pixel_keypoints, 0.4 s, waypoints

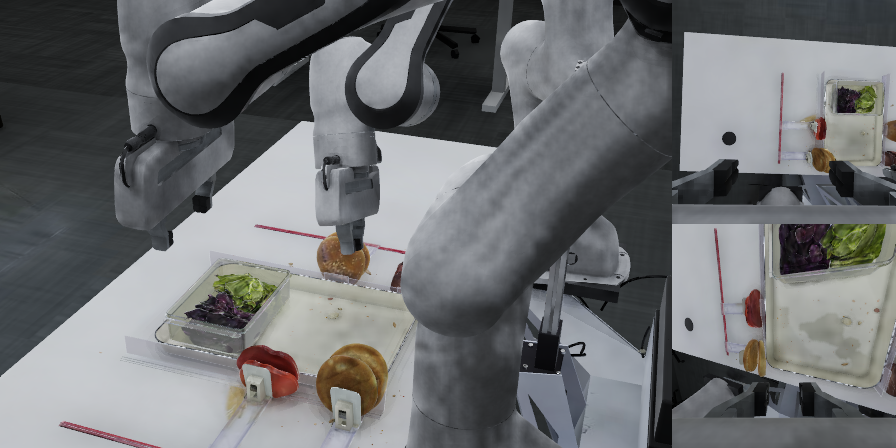R 23 29 1262, 7 99 7, 30 -9 95, 27. L -168 -5 975, 0 88 47, 33 -44 83, 78. Camera 787, 0 -89 -46

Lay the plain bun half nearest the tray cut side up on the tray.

R496528494504655471514654475 L339341500370465502326525498
